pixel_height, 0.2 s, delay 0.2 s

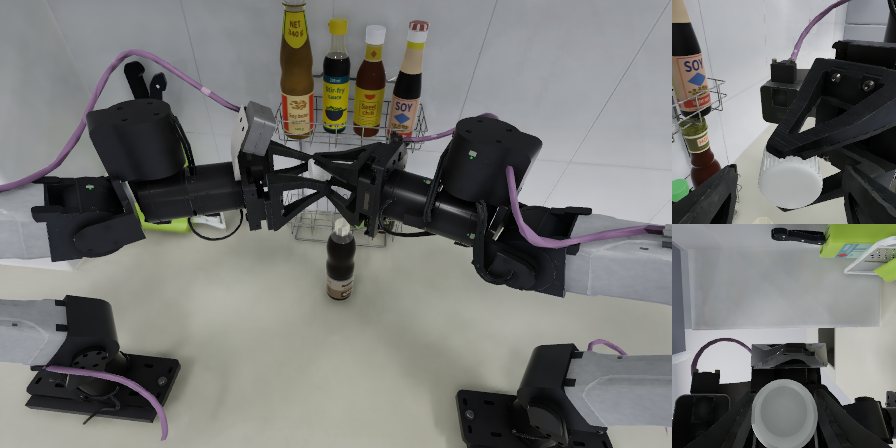R -8 236 345, -88 2 47, 1 100 -2, 28. L -20 242 344, 95 2 30, 30 0 -95, 56. Camera 548, 2 69 73, 100 -4 0

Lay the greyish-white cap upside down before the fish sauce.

R335180296502500496482 L277176311499497500501
